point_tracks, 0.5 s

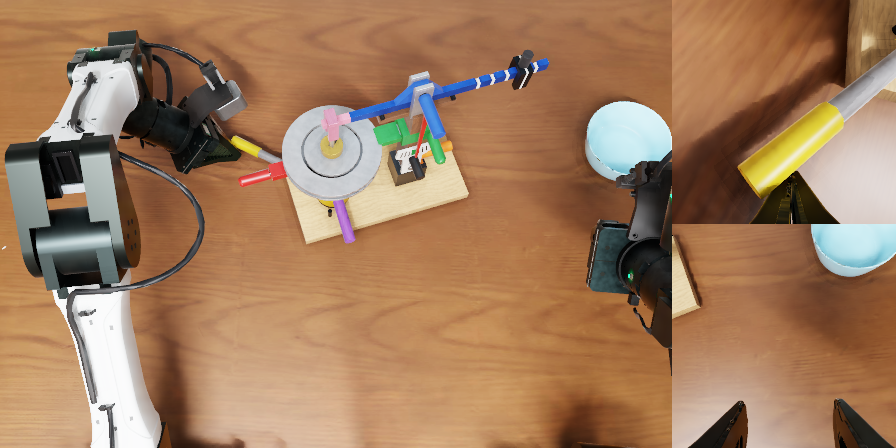R 308 16 734, 5 -27 96, 100 8 -3, 37. L -151 -100 965, 67 27 69, 38 67 -63, 0. Camera 898, 0 -33 -94
0: (660.6, 275.7, 0.618)
1: (588.5, 236.5, 0.735)
2: (641.0, 240.7, 0.733)
10: (161.8, 124.6, 0.882)
11: (234.2, 159.3, 0.959)
12: (230.3, 150.9, 0.972)

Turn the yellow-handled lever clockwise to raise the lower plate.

0: (660.6, 275.9, 0.618)
1: (588.2, 236.4, 0.735)
2: (641.2, 240.7, 0.733)
10: (165.9, 114.6, 0.884)
11: (240.2, 149.6, 0.956)
12: (237.1, 140.8, 0.969)
